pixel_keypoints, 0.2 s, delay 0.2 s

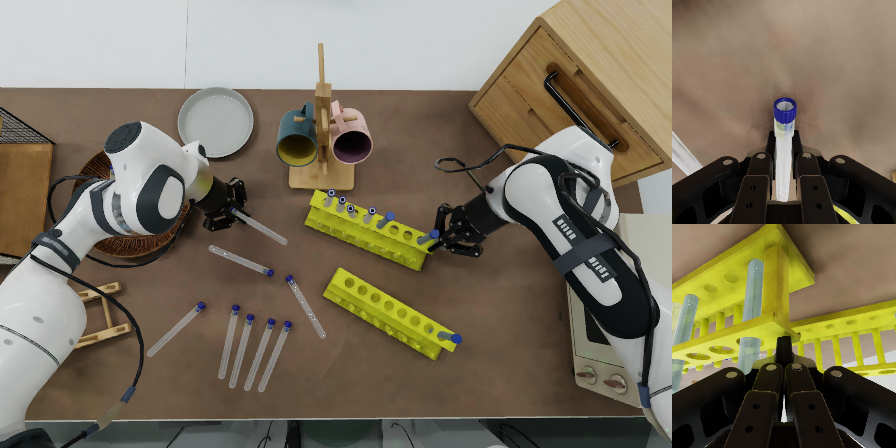R 209 49 801, -55 51 66, 59 80 -12, 0. L -222 -17 892, 33 35 88, 49 -86 16, 15. Camera 897, 2 -16 -99

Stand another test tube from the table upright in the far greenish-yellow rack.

R639493516593532515597539516 L373452446408479453403491456
